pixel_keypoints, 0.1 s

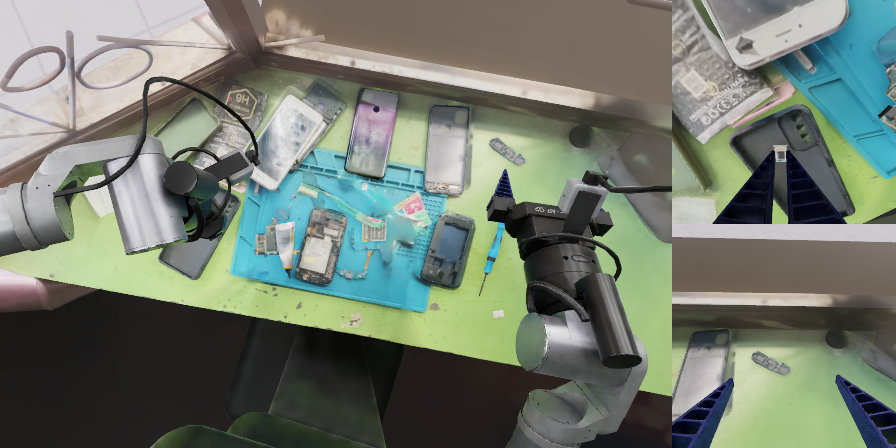R 317 -70 662, 13 -80 58, 99 14 -2, 103. L -222 -30 744, 0 -1 100, 58 82 1, 13. Camera 758, 0 1 -100

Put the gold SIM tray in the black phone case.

L350472500382490500368461500
